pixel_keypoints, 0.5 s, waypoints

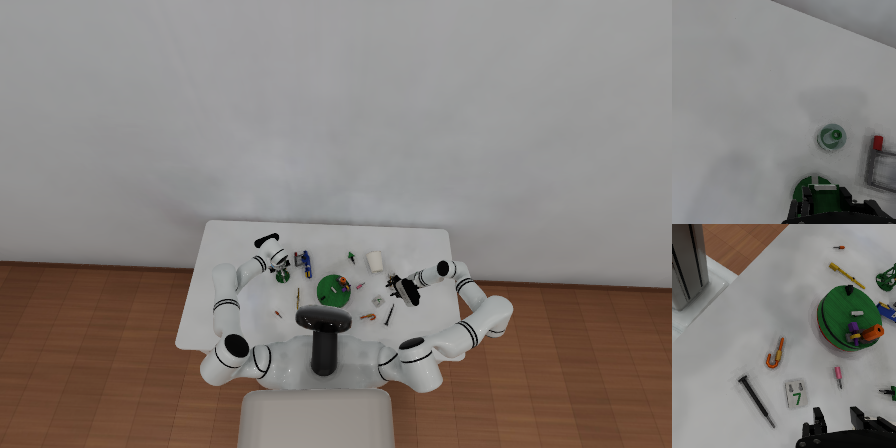R 218 258 1383, -45 35 82, -50 -86 9, 33. L -241 191 1515, -11 28 95, 91 -36 21, 32. Camera 1473, 1 -50 -86

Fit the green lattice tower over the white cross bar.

R574588500560606504549589497 L445551454450556457442561459
